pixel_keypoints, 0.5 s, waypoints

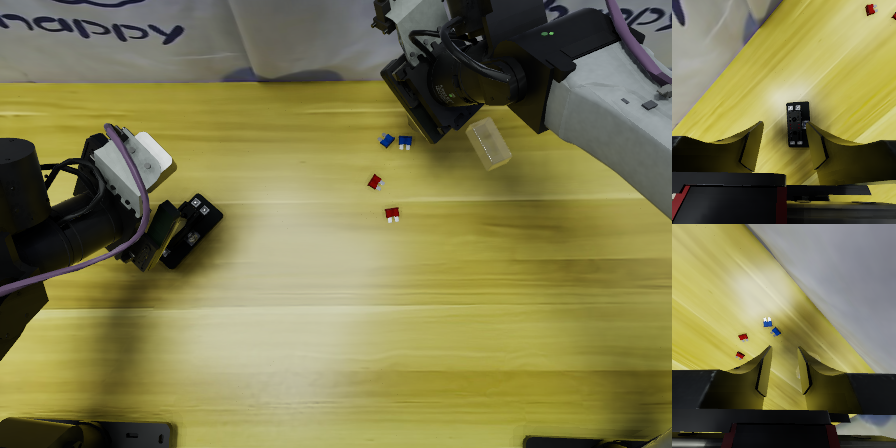R 113 -144 595, -33 -17 93, 71 -69 12, 41. L -215 -28 574, 46 -44 77, 71 70 -3, 69. Camera 629, -1 -23 -97

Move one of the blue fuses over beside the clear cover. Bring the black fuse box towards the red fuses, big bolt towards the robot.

R608336569543369554569324555 L237577555348538539296468549
